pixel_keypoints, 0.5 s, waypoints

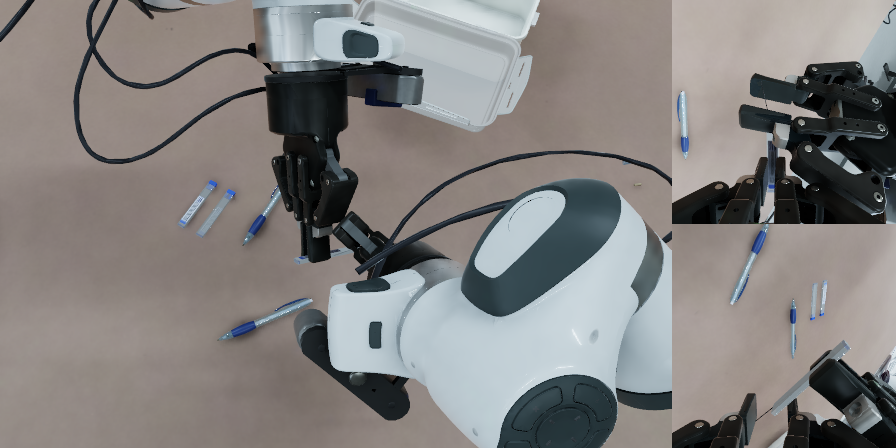R 27 18 700, -29 -27 92, -67 -63 -40, 29. L -20 23 662, 4 96 28, 49 22 -84, 10. Camera 799, 1 -43 -90

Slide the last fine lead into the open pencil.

R579574499545534497519494499 L439383500469563513461551509
